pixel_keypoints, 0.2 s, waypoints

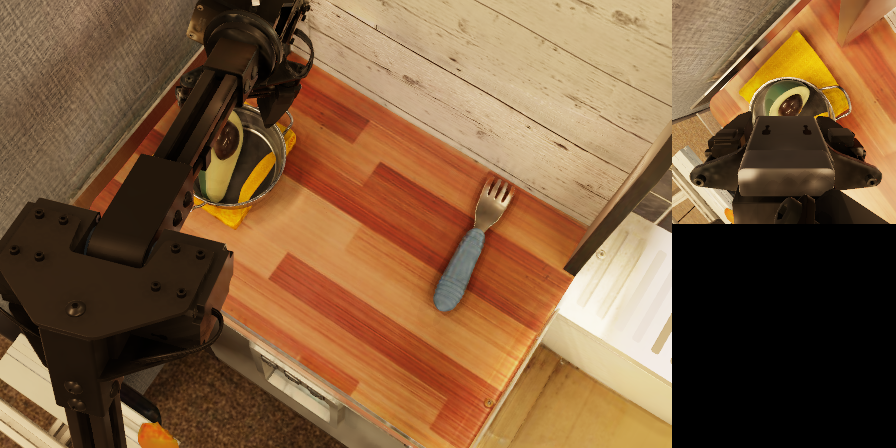R -85 -91 752, -29 40 87, 92 -15 37, 52. Camera 768, 0 -34 -94

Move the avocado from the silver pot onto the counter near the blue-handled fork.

R424207507350342506434327506
